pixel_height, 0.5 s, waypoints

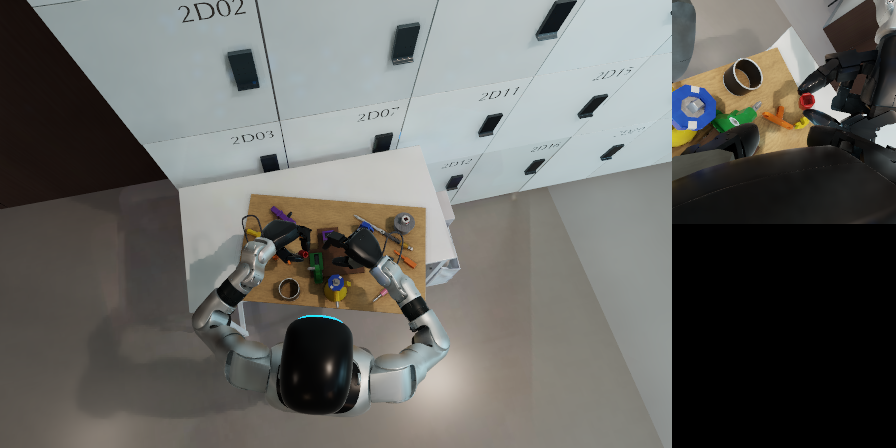R 0 999 308, -81 58 -5, -52 -68 52, 37, tips -28 62 136, -29 107 128, -55 42 57. L -72 1020 314, 59 72 -37, 53 -1 85, 16, tips 25 69 127, 29 93 125, 56 43 50. Camera 1181, 1 93 36, 100 -1 0

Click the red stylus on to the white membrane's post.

R317251184511486499496t500499500i500501500 L303253163500500499484i500500500
